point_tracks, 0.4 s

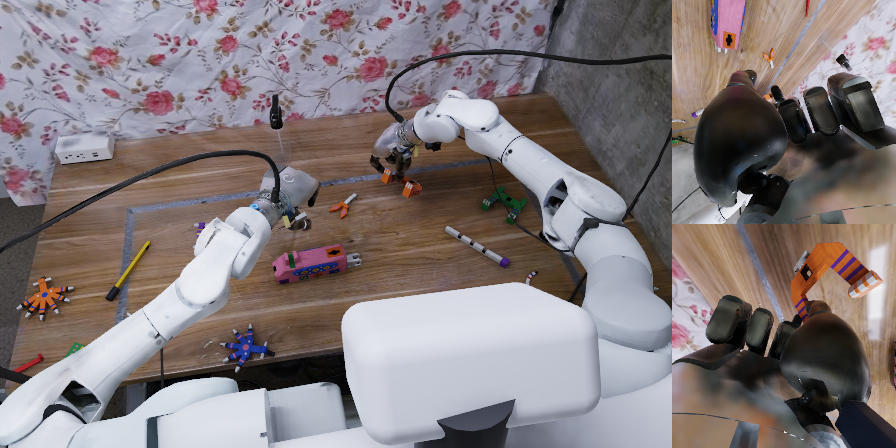R 135 -113 1304, 13 69 71, 58 53 -62, 14, tips 4 -160 235, 4 -182 237, 9 -149 145, 31 -152 139, 49 -153 126. L -54 -22 1074, 14 37 92, 9 -93 36, 27, tips -32 153 226, -32 191 223, -17 158 128, 3 162 122, 21 171 111. Camera 1060, 0 -62 -78
0: (388.6, 137.7, 1.219)
1: (387.2, 174.1, 1.315)
2: (396.1, 180.8, 1.294)
3: (0.004, -0.160, 0.235)
4: (0.004, -0.182, 0.237)
5: (0.009, -0.149, 0.145)
6: (0.031, -0.152, 0.139)
7: (0.049, -0.153, 0.126)
10: (296.1, 187.1, 0.964)
11: (310.0, 202.0, 1.082)
12: (307.4, 223.9, 1.065)
13: (-0.032, 0.153, 0.226)
14: (-0.032, 0.191, 0.223)
15: (-0.017, 0.158, 0.128)
16: (0.003, 0.162, 0.122)
17: (0.021, 0.171, 0.111)

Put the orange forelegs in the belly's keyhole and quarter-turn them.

0: (377.7, 128.2, 1.176)
1: (371.7, 173.6, 1.253)
2: (377.3, 177.2, 1.241)
10: (328.1, 174.5, 0.932)
11: (334.6, 186.1, 1.053)
12: (328.1, 208.7, 1.040)
